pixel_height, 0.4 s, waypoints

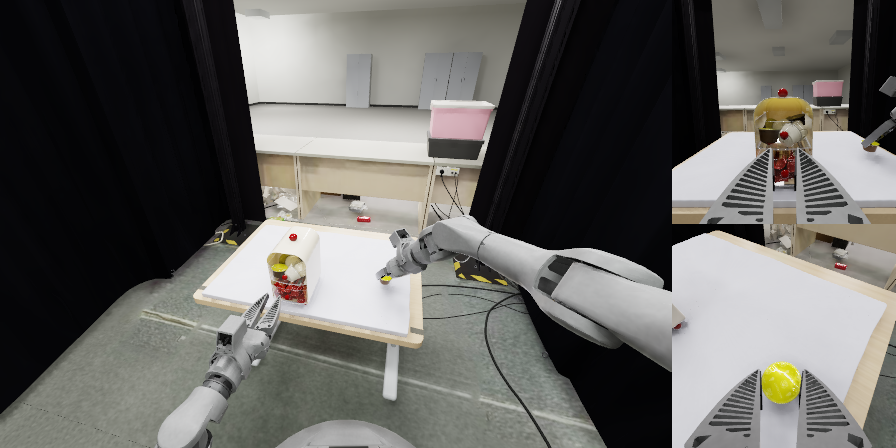R 173 629 739, -22 79 57, 93 0 36, 52. L -178 551 542, 23 4 97, 97 1 -23, 28. Base. Camera 684, 0 50 87, 100 0 0

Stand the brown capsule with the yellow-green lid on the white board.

R386275051500500500497 L271300134500500500502 B500500500
